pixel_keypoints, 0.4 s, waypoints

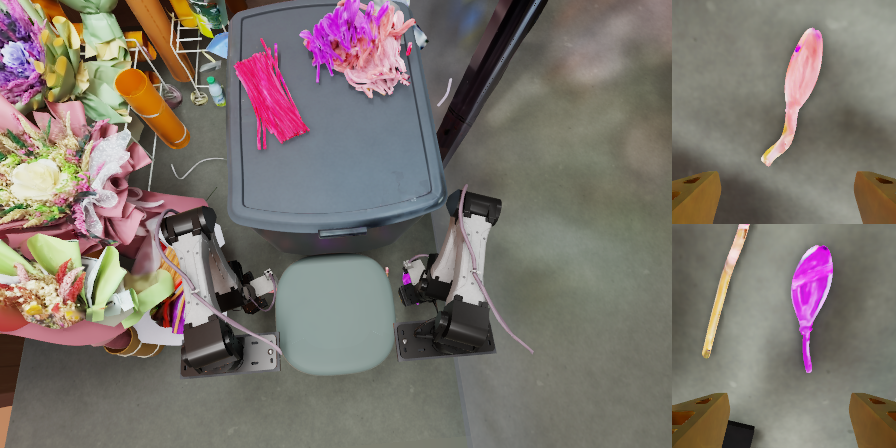R 258 220 1171, -7 21 98, 94 -30 13, 61. L -261 219 1176, 11 9 99, 50 86 -13, 66. Camera 822, -1 -32 -95

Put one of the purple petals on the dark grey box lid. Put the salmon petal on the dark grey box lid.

R585604557565609553584597552 L412606556426616553417585550
